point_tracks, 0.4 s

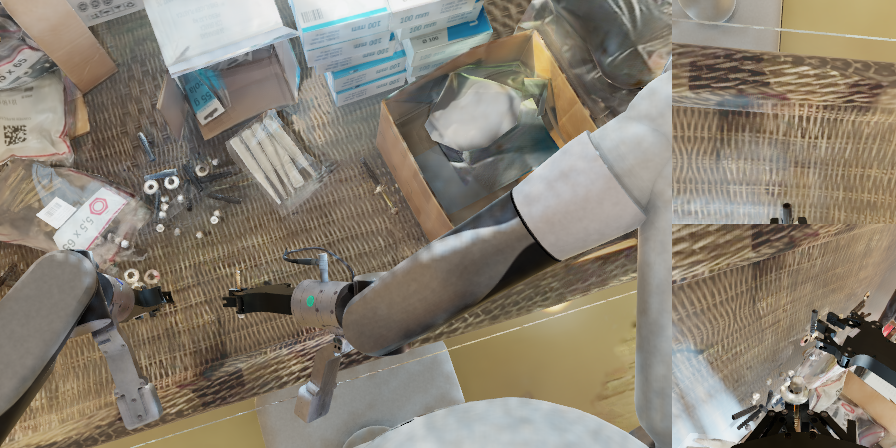R -134 99 829, -73 2 68, -68 9 -73, 5. L -283 128 890, 0 22 98, -92 38 -9, 18. Camera 932, 0 -23 -97
0: (298.9, 301.7, 0.747)
1: (246.2, 293.8, 0.838)
2: (232.1, 297.0, 0.820)
10: (116.9, 302.6, 0.773)
11: (133.1, 315.0, 0.889)
12: (157.7, 304.9, 0.892)

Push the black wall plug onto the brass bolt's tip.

0: (298.9, 301.7, 0.747)
1: (244.9, 294.1, 0.836)
2: (233.3, 296.7, 0.822)
10: (122.7, 302.8, 0.797)
11: (138.2, 315.4, 0.912)
12: (161.8, 305.7, 0.915)
